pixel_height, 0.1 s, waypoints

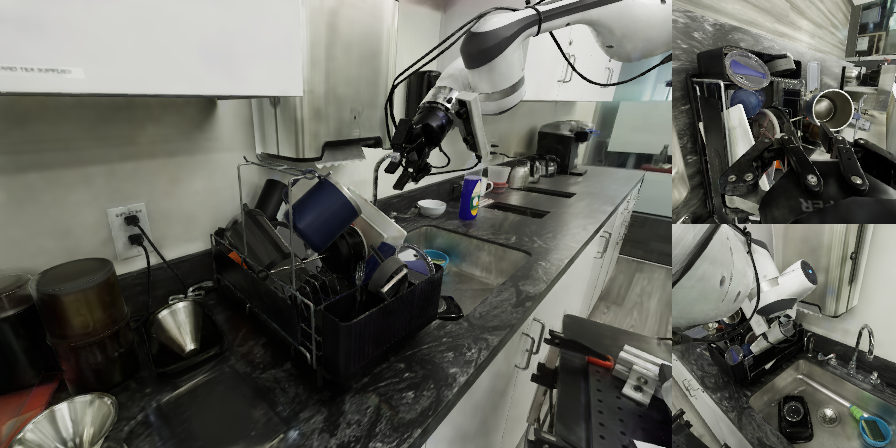R 114 128 618, -55 61 -57, -46 -79 -41, 41. Camera 442, 0 34 94, 100 1 0

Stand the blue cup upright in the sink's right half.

R389164338503500505499
